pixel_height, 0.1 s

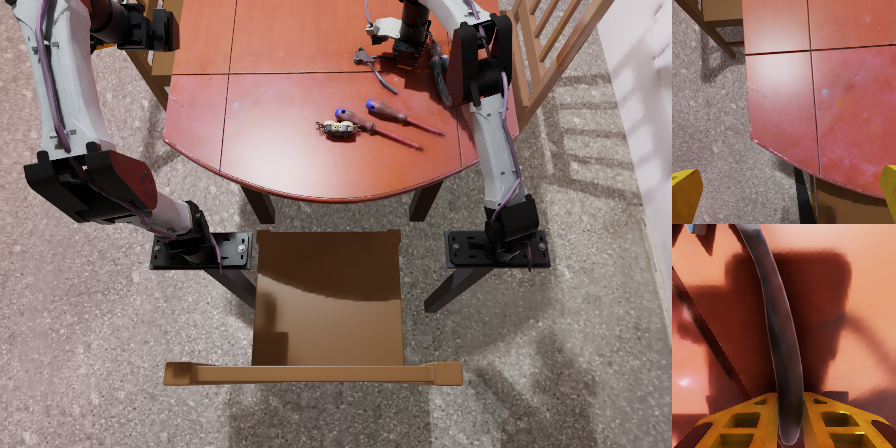R 157 853 734, 1 100 -1, 32 0 95, 12. L -340 565 538, 2 89 46, 100 0 -3, 94. Camera 866, -2 94 34, 100 2 0

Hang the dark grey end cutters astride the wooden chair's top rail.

R409055044502499501488 L140040301
